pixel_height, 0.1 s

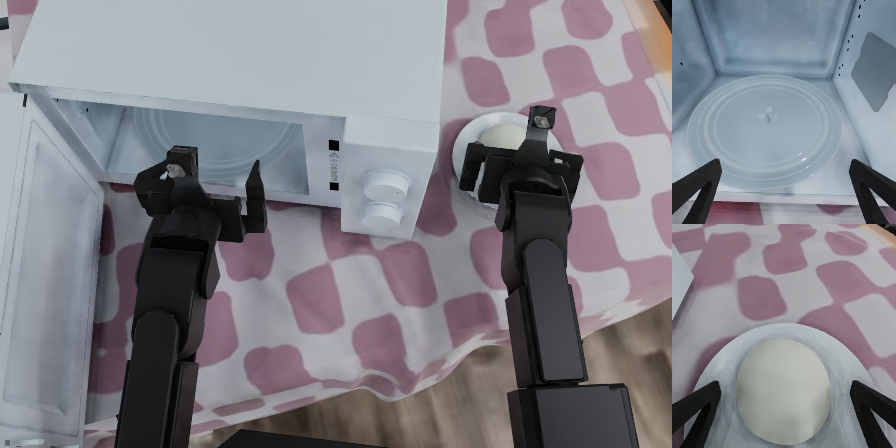R 244 753 421, 10 57 82, 99 1 -13, 99. L -147 677 360, 11 33 94, 99 -3 -11, 99. Camera 795, 0 92 39, 100 0 0

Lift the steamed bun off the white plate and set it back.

R510152035500499499500
